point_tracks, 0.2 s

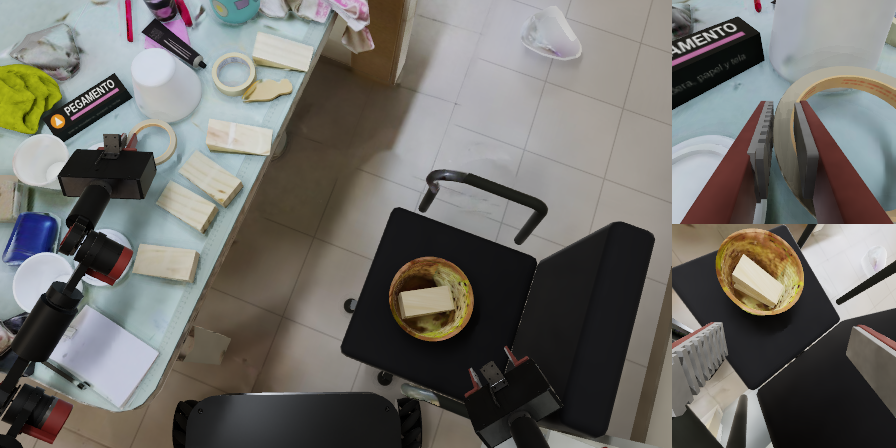R 290 262 1061, -2 -32 95, 80 -57 -18, 70. L -401 -161 1101, 1 -63 78, 100 4 1, 11. Camera 1080, 0 -25 -97
0: (511.9, 404.9, 0.947)
1: (471.3, 377.5, 1.068)
2: (512.5, 352.0, 1.053)
10: (108.3, 175.6, 1.008)
11: (136.6, 140.9, 1.102)
12: (120.3, 140.2, 1.101)

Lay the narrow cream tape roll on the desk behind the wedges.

0: (512.0, 405.0, 0.947)
1: (471.3, 377.5, 1.068)
2: (512.5, 352.0, 1.053)
10: (111.1, 178.5, 1.021)
11: (136.0, 144.0, 1.115)
12: (125.7, 143.6, 1.114)
